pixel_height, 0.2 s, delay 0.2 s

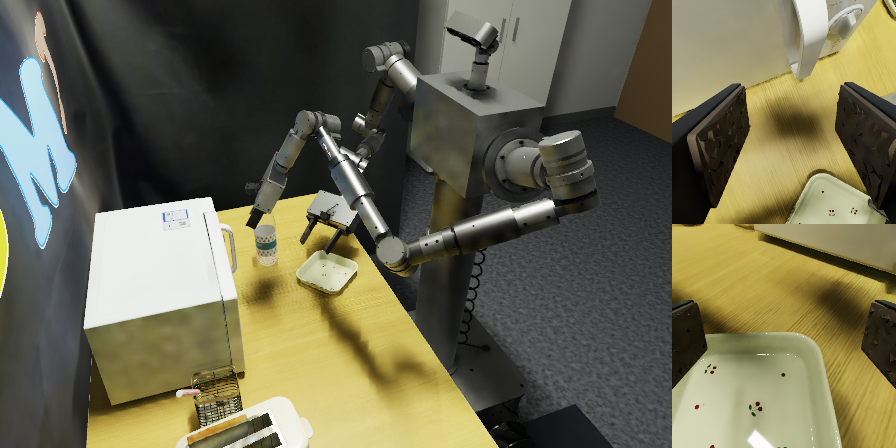R -58 847 1135, -48 44 -76, -84 0 54, 77. L -210 698 1050, -47 88 1, 4 0 100, 43. Camera 954, 0 56 83, 100 0 0

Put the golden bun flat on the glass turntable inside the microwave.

done
